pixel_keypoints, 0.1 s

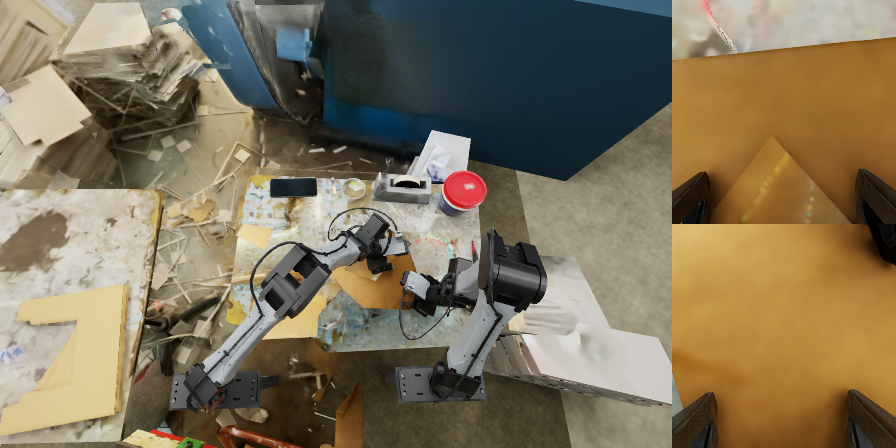R 225 217 1048, -53 14 84, 39 -84 39, 63. L 166 105 1094, 58 26 77, 15 90 -41, 74. Camera 1065, 0 -39 -92

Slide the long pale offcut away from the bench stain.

R603604504570619508577586503 L533538503553567506547529502
